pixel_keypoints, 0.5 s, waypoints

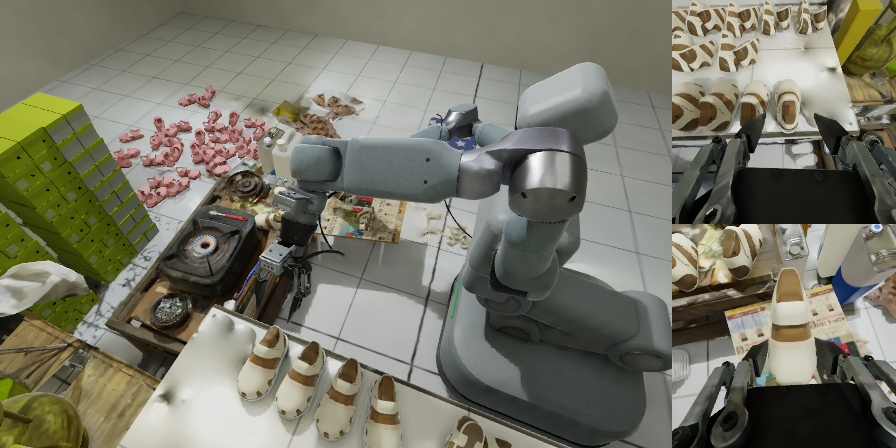R 34 -122 1425, -46 36 81, 46 -68 57, 65. L -120 170 677, -29 94 17, -91 -32 27, 67. Camera 1093, 0 -64 -77

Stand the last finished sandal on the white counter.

R524454434495468425498454408 L486506621443545650474590647
